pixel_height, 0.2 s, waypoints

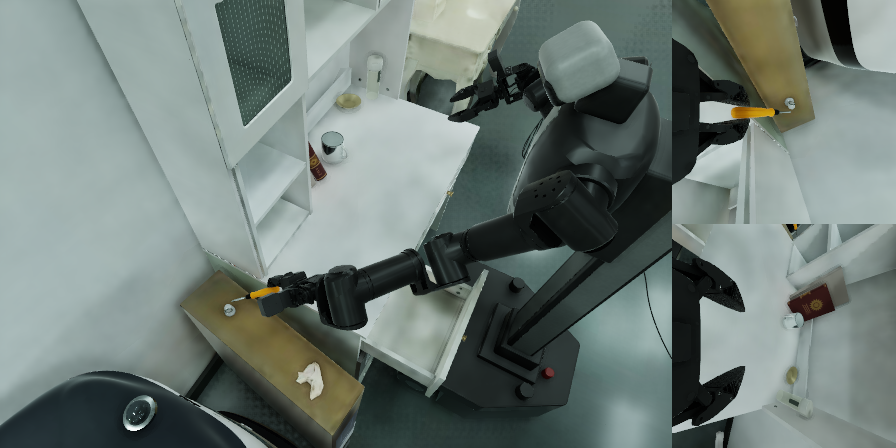R 374 902 1094, -79 59 18, 24 3 97, 92. L -181 1056 506, -58 74 33, -30 -58 76, 20. Camera 1118, 0 82 57, 100 0 0

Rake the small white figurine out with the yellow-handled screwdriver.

L261284047502495496480
